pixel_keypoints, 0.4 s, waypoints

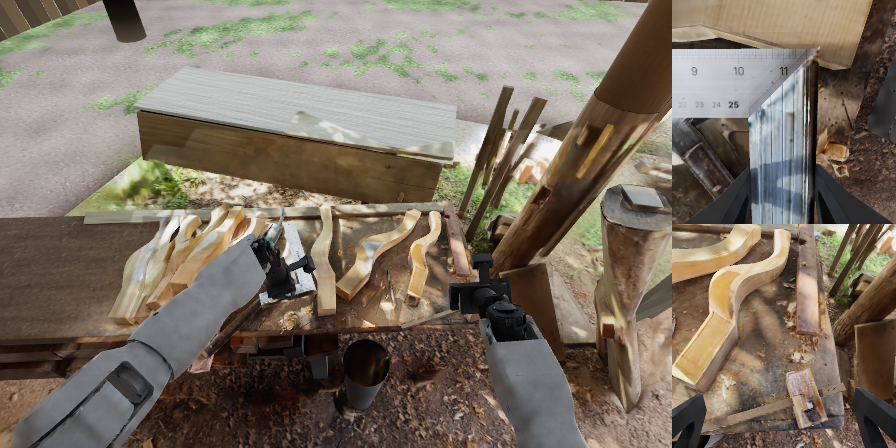R 340 154 835, 8 -18 98, 99 -10 -10, 89. L -135 190 941, 24 58 77, 30 71 -63, 38. Base. Camera 929, 0 -66 -75

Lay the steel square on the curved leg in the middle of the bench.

R653621501614595500655588502 L436569501454608506451588497 B500500500
